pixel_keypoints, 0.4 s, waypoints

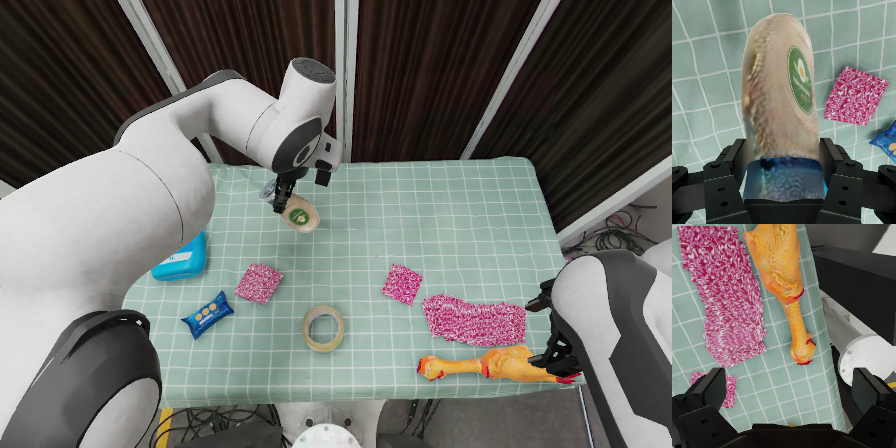R 332 185 606, -20 50 84, -23 81 -53, 85. L -120 -59 801, -27 52 81, -14 81 -57, 49. Camera 890, -2 -43 -90

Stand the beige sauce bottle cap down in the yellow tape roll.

R700571529638580511627647470 L420417438440493437444478415
